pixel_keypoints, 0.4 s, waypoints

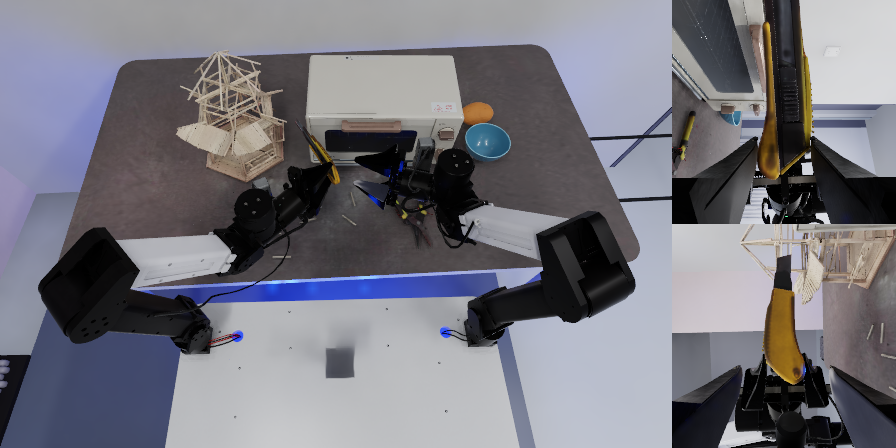R 47 -103 766, -96 -24 16, 2 51 86, 71. L -16 -100 765, 70 -63 33, -1 -47 -88, 42. Camera 847, -1 -47 -88

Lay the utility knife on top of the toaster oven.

R557431512499395525500431505 L455500485498434500499452478
